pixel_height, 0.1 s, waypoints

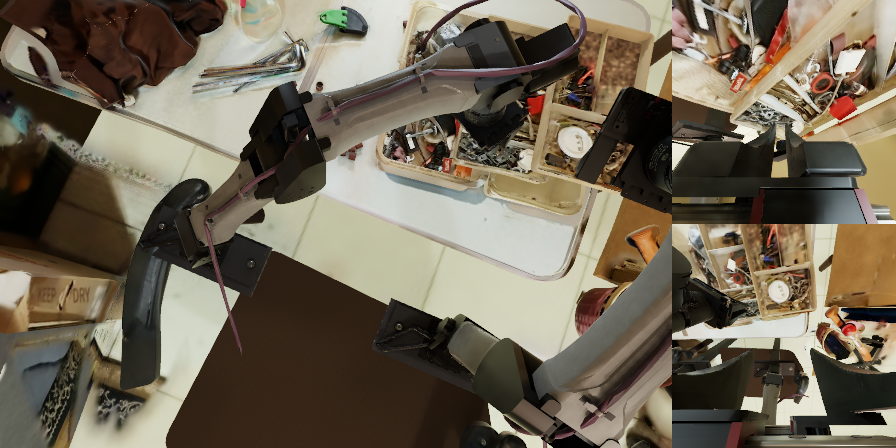R 338 537 140, 19 88 44, 92 -1 -38, 87. L 252 708 237, 25 97 6, 78 -24 57, 14. Camera 853, 0 99 15, 100 0 0

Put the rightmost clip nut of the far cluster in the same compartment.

R621175316500500500500 L495142146501500499496
